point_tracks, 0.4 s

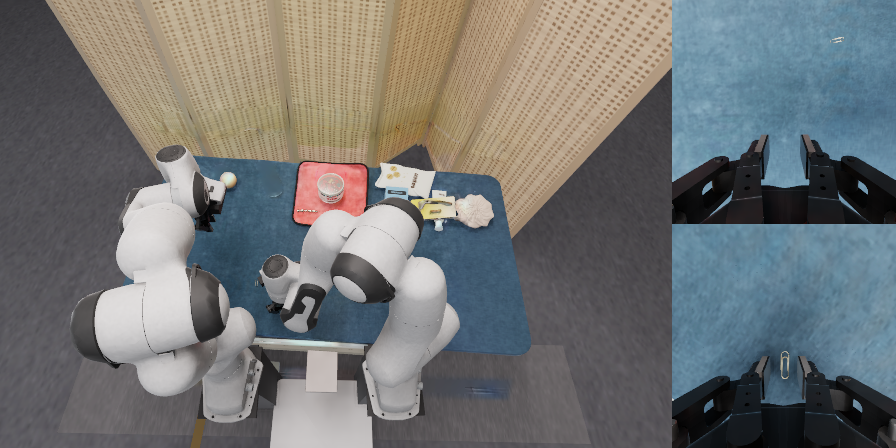R -164 278 1237, -2 51 86, 82 -48 30, 26. L -398 -3 1150, -2 51 86, -5 86 -51, 28. Camera 1231, 2 -51 -86
0: (283.9, 293.8, 1.134)
1: (281.7, 309.8, 1.230)
2: (293.3, 302.4, 1.244)
10: (198.0, 201.8, 1.046)
11: (208.1, 229.7, 1.137)
12: (211.4, 216.6, 1.162)

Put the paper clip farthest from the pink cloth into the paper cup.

0: (284.0, 294.1, 1.132)
1: (285.0, 307.9, 1.232)
2: (290.1, 304.7, 1.238)
10: (198.0, 201.8, 1.046)
11: (208.1, 229.7, 1.137)
12: (211.5, 216.5, 1.162)
